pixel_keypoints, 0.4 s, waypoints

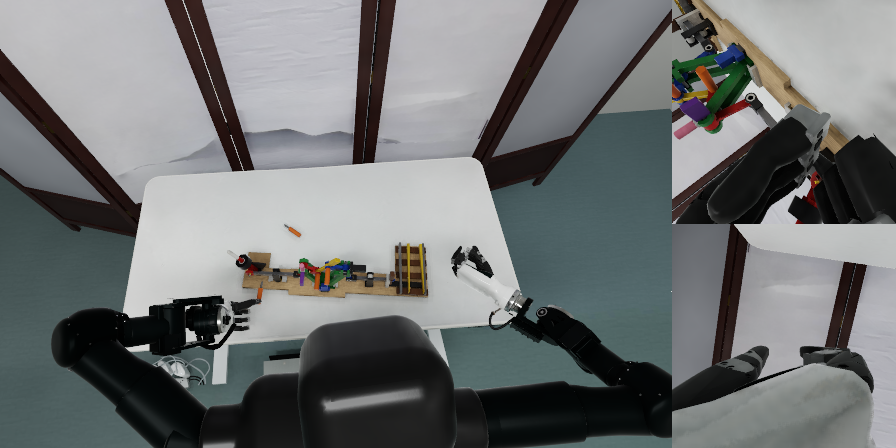R 334 61 1013, 12 -70 70, -98 3 20, 25, tips -18 140 186, -14 180 189, -25 143 149, -46 148 144, -68 151 138. L -217 213 1104, 63 -39 67, -62 27 74, 11, tips 45 123 189, 46 177 195, 49 130 149, 69 135 140, 89 138 130. Camera 1143, 0 -47 -88

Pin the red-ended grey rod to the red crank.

R636592500641535499620536501t500501500i500500500m500500500 L416653514448616505451615511t500500500
